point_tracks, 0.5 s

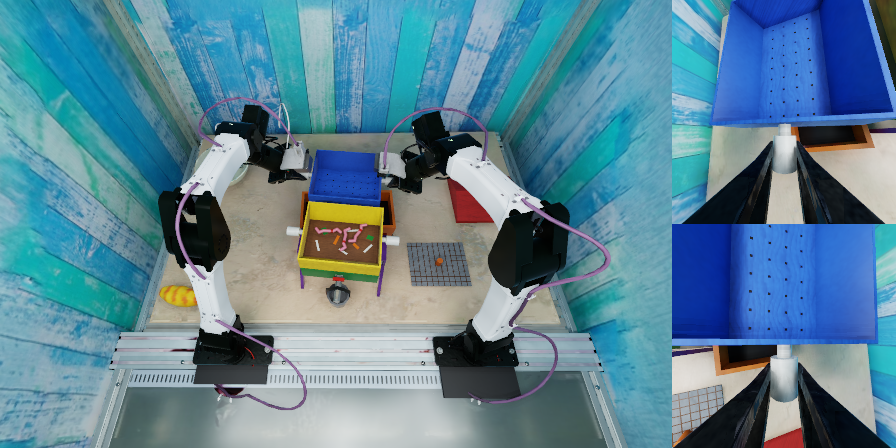R 153 -117 845, -43 16 89, 11 -97 22, 23. L -93 -140 862, 67 23 70, -10 97 -22, 23. Camera 852, -2 -49 -87
0: (421.4, 167.5, 0.739)
1: (391.2, 188.8, 0.840)
2: (392.2, 174.2, 0.850)
10: (267.4, 157.9, 0.778)
11: (302.0, 181.4, 0.857)
12: (303.9, 167.2, 0.867)

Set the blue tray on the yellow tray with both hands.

0: (433.2, 142.6, 0.643)
1: (397.5, 166.0, 0.747)
2: (398.0, 158.4, 0.751)
10: (255.7, 132.5, 0.682)
11: (296.7, 157.7, 0.763)
12: (297.7, 150.4, 0.768)
